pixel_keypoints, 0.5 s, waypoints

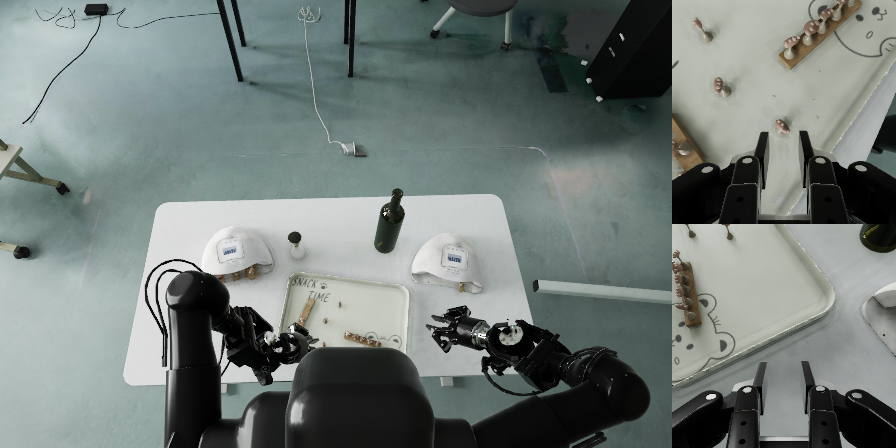R 270 275 1147, -52 2 85, 59 -71 38, 29. L -53 337 1147, 42 22 88, 49 77 -42, 25. Camera 1235, 0 -47 -88

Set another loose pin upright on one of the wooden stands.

R631660500591660499602635501 L468682538492692533484667536
